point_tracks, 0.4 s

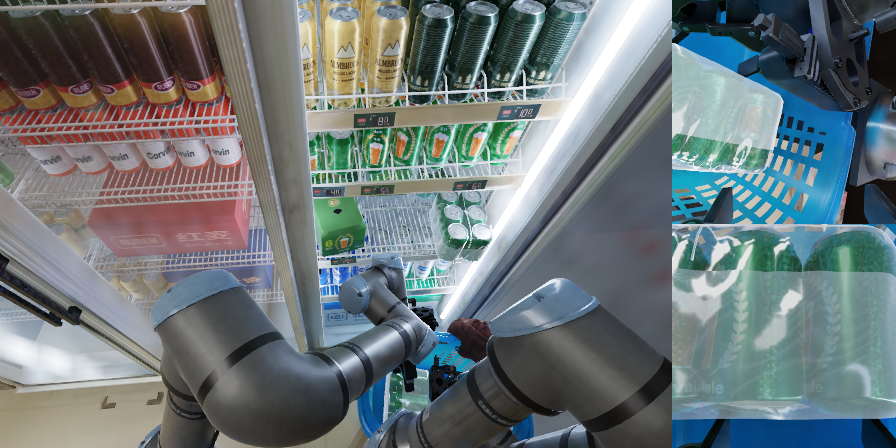R 274 497 997, -30 53 79, 15 -79 59, 87. L 168 393 873, 15 98 10, 15 8 -99, 87. Camera 890, 0 -60 -80
0: (456.6, 392.2, 0.902)
1: (432.5, 420.0, 0.965)
2: (432.1, 378.9, 1.029)
10: (397.2, 336.0, 0.861)
11: (411.4, 393.8, 0.820)
12: (396.6, 371.2, 0.926)

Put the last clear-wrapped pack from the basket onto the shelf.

0: (460.7, 392.6, 0.897)
1: (436.0, 420.6, 0.960)
2: (435.4, 379.2, 1.024)
10: (396.8, 336.9, 0.863)
11: (409.9, 394.8, 0.823)
12: (395.5, 371.7, 0.929)
